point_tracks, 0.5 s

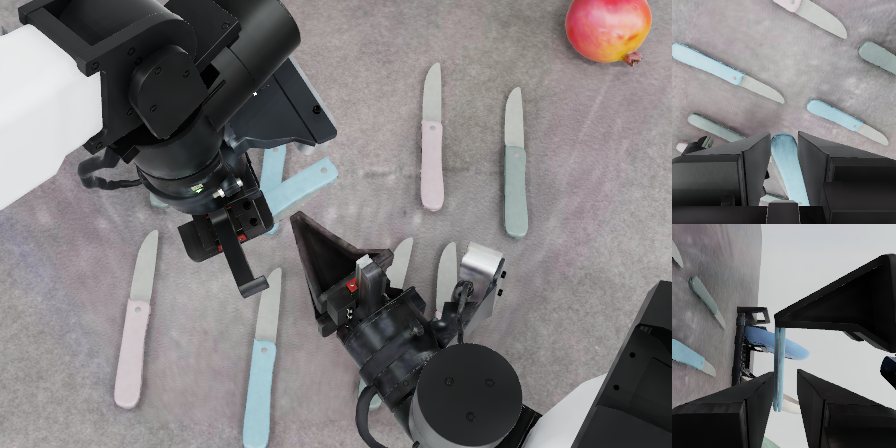R -23 5 649, -57 -75 34, -1 -41 -91, 17. L -75 -3 647, 13 34 93, -39 -85 36, 20. Camera 723, 2 -41 -91
0: (403.7, 362.4, 0.609)
1: (306.1, 240.9, 0.666)
2: (304.1, 220.3, 0.633)
10: (185.1, 151.3, 0.535)
11: (223.2, 197.3, 0.654)
12: (242.1, 243.6, 0.640)

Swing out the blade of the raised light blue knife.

0: (396.5, 350.9, 0.614)
1: (299.0, 232.8, 0.673)
2: (296.7, 211.6, 0.639)
10: (183.9, 150.5, 0.533)
11: (228.9, 208.3, 0.648)
12: (238.4, 231.7, 0.640)
